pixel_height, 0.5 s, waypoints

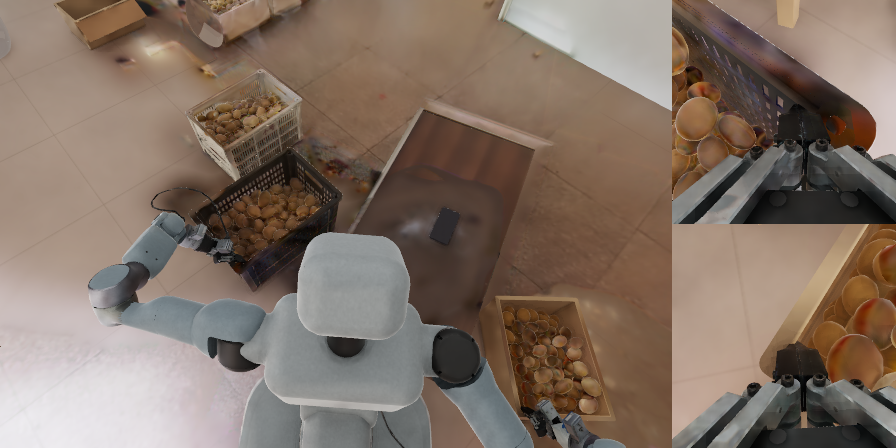R 616 1336 91, -30 84 46, 83 -1 55, 0. L -313 1253 563, 71 70 -9, -13 1 -99, 0. Camera 1520, 1 86 50, 100 -1 0

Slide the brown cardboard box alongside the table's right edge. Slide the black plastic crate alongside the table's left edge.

R510412177497497505500 L253269265497504496500
